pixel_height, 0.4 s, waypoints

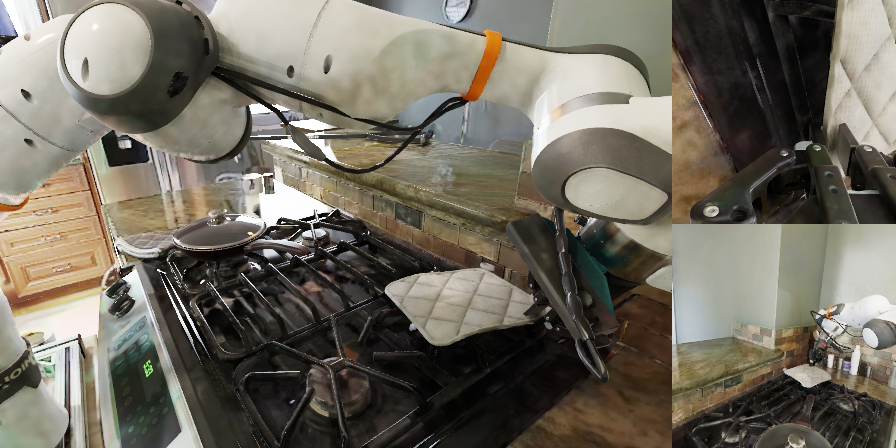R 271 332 444, -14 87 48, -22 -50 84, 15. Camera 422, -1 38 93, 100 4 0

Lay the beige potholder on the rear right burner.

R537320088499500499485
